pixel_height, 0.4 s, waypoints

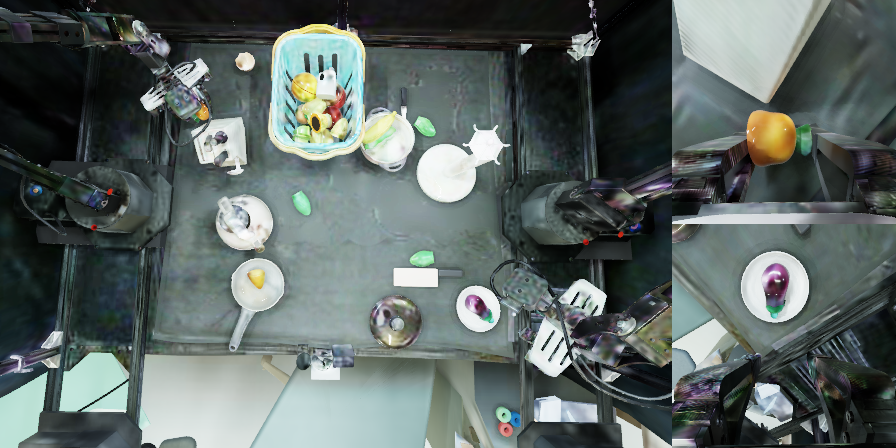R 362 572 -120, 4 99 -10, 64 5 77, 38. L -309 690 329, 20 94 -29, -80 -1 -60, 33. Camera 717, 1 99 10, 100 -1 0

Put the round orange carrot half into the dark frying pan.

R531323145500500500501 L191102072501499500467
